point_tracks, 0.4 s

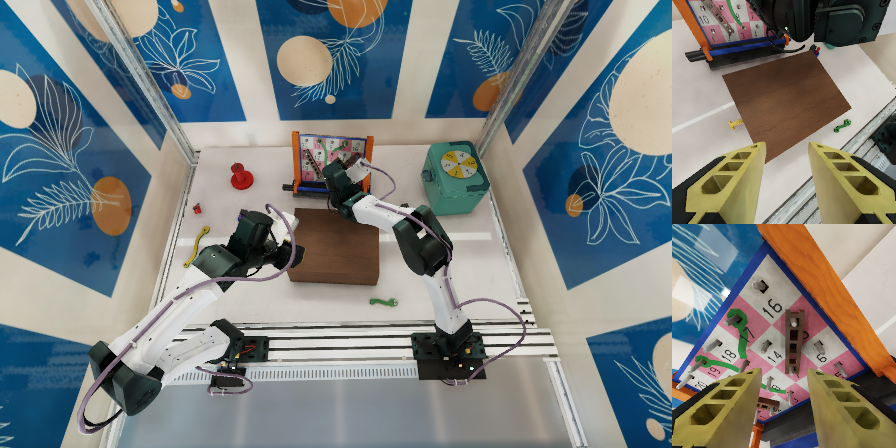R 28 -186 1052, 8 -65 75, 68 59 43, 43. L -111 60 839, 50 -7 86, 82 34 -45, 41. Camera 973, -1 -50 -87
0: (342.0, 188.1, 0.962)
1: (338.0, 161.0, 1.038)
2: (350.9, 173.7, 1.066)
10: (261.5, 253.7, 0.736)
11: (302.6, 251.3, 0.826)
12: (284.9, 242.6, 0.853)

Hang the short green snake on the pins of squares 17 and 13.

0: (342.7, 188.3, 0.961)
1: (339.1, 161.2, 1.039)
2: (352.1, 174.4, 1.066)
10: (261.5, 253.7, 0.736)
11: (302.6, 251.3, 0.826)
12: (284.9, 242.7, 0.853)
